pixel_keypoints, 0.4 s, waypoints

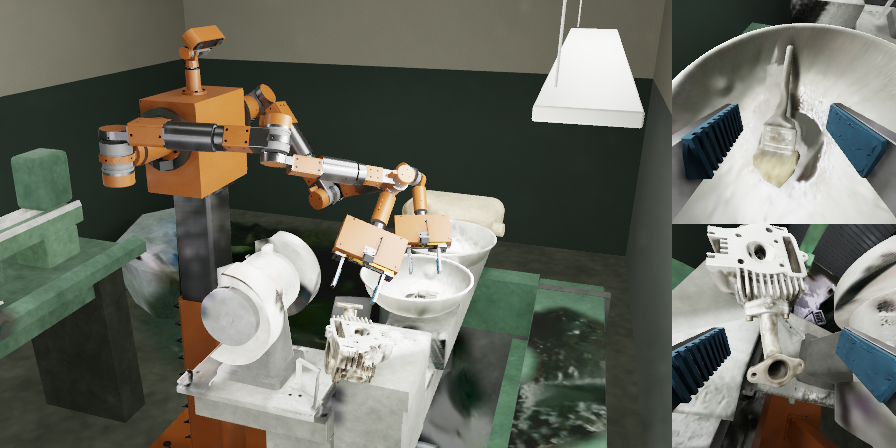R 42 150 1574, -33 84 -43, -92 -38 -5, 88. L 247 124 1919, 1 88 -48, -100 1 1, 70. Camera 880, 0 -94 -34

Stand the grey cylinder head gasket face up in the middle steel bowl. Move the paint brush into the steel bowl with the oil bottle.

R532546500541628501497604500 L585539487576598486601596487
